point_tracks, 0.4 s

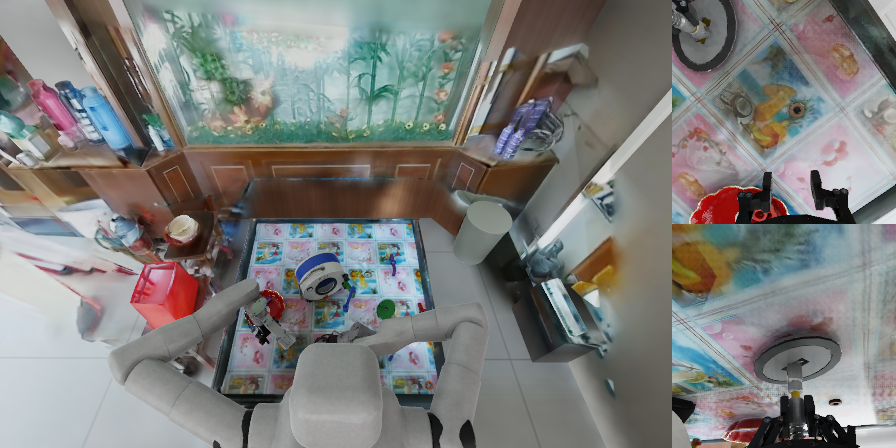R -37 455 1146, -48 42 77, -32 73 -60, 15. L -236 405 1113, 10 69 72, -62 60 -50, 37. Camera 1237, 1 -64 -77
0: (341.9, 341.6, 1.053)
1: (327.6, 341.3, 1.156)
2: (324.4, 350.2, 1.135)
10: (262.1, 320.2, 1.027)
11: (265.2, 341.9, 1.098)
12: (276.7, 329.5, 1.127)

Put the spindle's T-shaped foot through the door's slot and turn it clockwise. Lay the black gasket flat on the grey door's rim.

0: (339.2, 346.2, 1.044)
1: (327.4, 343.5, 1.152)
2: (324.1, 347.9, 1.141)
10: (262.2, 320.1, 1.027)
11: (265.2, 341.9, 1.098)
12: (276.9, 329.3, 1.127)
